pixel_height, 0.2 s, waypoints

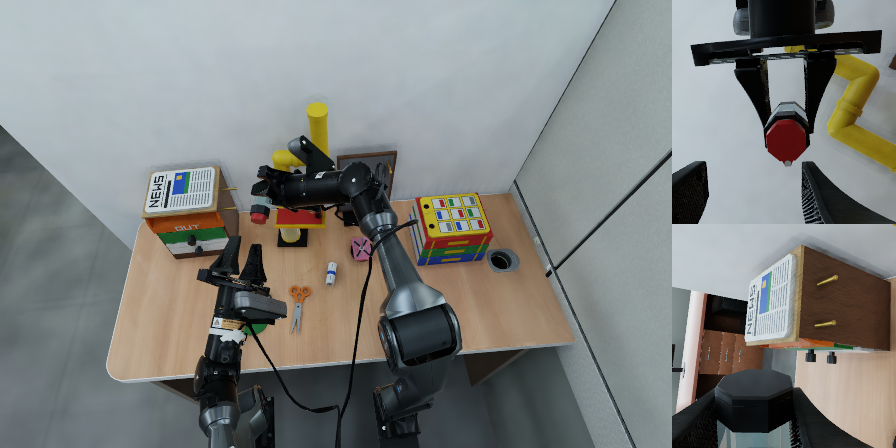R -153 593 470, -84 46 30, 51 85 12, 36. L -178 607 356, 15 -27 95, 46 87 18, 53. Camera 916, -2 83 55, 100 2 0

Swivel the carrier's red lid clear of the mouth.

R263190334501500502464 L248239311498504499501
